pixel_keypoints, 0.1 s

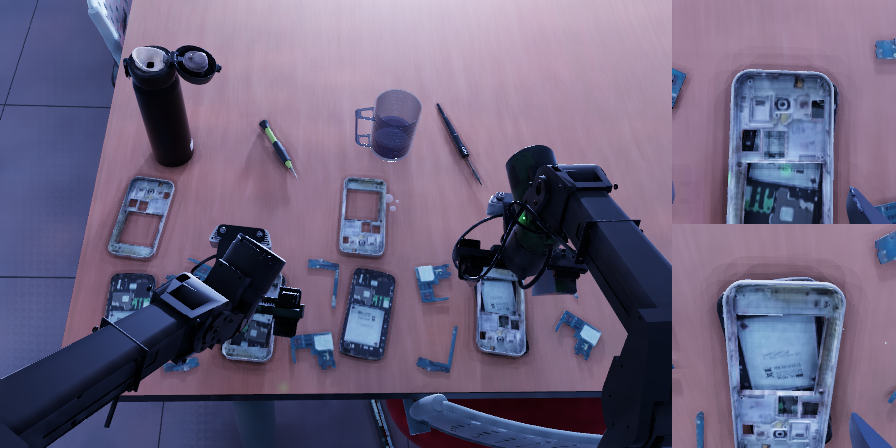R 236 86 904, -5 50 87, 99 13 -2, 85. L -126 106 873, -1 3 100, 99 12 0, 86. Camera 868, 6 -51 -86

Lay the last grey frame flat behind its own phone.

R699539495632593494709608495 L398636493450628495369614493
